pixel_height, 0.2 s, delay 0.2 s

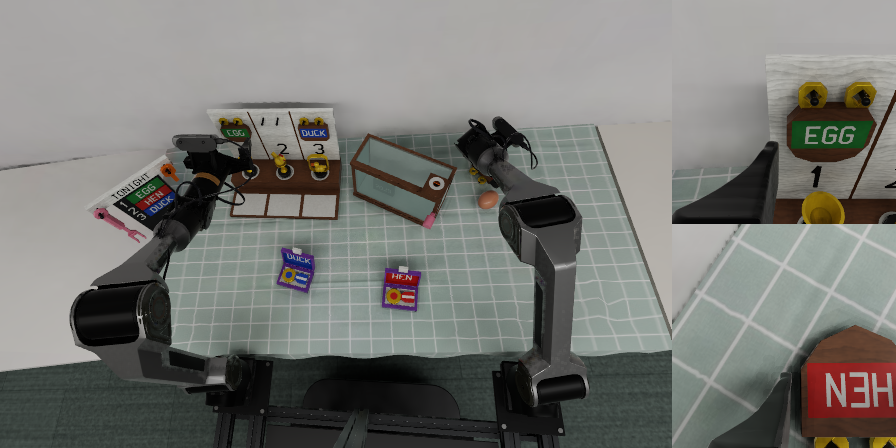R 325 832 508, 42 87 25, 51 0 -86, 85. L -307 644 489, 7 33 94, 100 1 -8, 86. Camera 850, -9 91 40, 100 9 0

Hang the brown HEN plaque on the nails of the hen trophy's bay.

R490166018501500500445 L228143206500500500499
